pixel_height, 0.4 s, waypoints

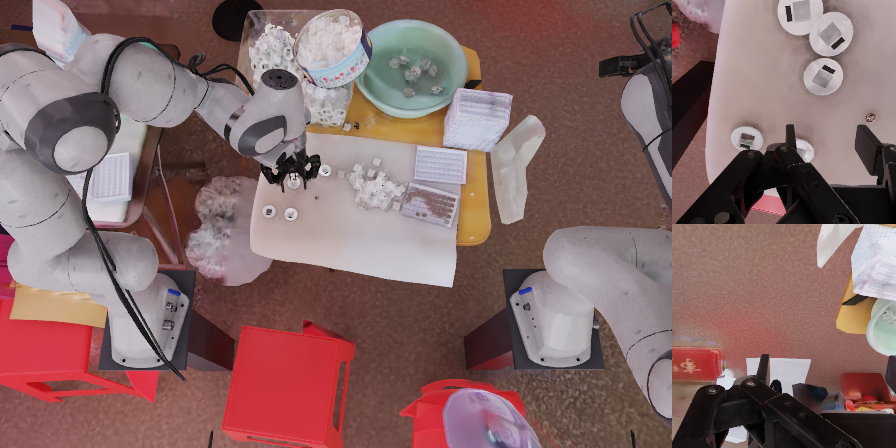R 535 821 618, -2 88 48, -100 -1 -3, 87. L -123 1155 540, -1 98 -20, 99 4 15, 50. Camera 1217, -2 93 36, 100 2 0

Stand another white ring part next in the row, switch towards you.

L293178047520480502499
